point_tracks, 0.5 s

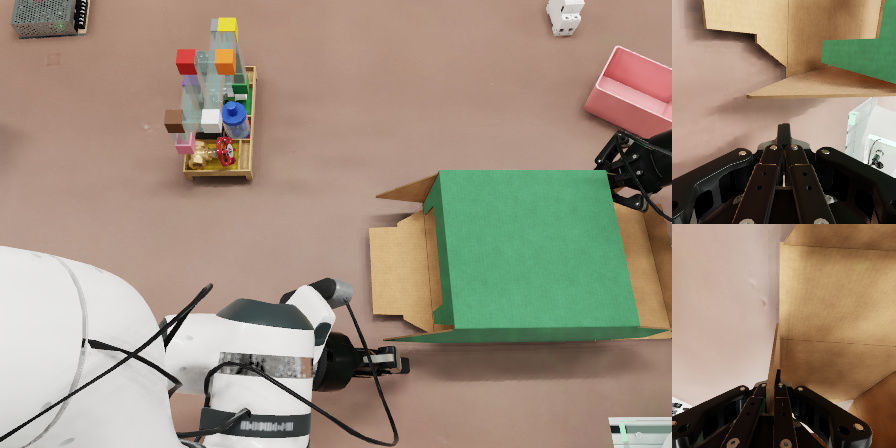R 387 -58 854, -65 27 71, 5 95 -32, 4. L 92 200 766, 78 20 59, 62 -31 -72, 0. Camera 834, 1 -40 -92
0: (664.7, 159.8, 0.768)
1: (580.9, 179.9, 0.858)
2: (583.8, 194.0, 0.850)
10: (334.5, 361.6, 0.695)
11: (406.5, 365.2, 0.758)
12: (396.4, 366.9, 0.773)

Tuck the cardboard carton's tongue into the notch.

0: (664.7, 159.8, 0.768)
1: (581.1, 180.9, 0.857)
2: (583.6, 192.9, 0.851)
10: (343.2, 364.9, 0.703)
11: (413.1, 367.9, 0.767)
12: (402.8, 369.3, 0.782)
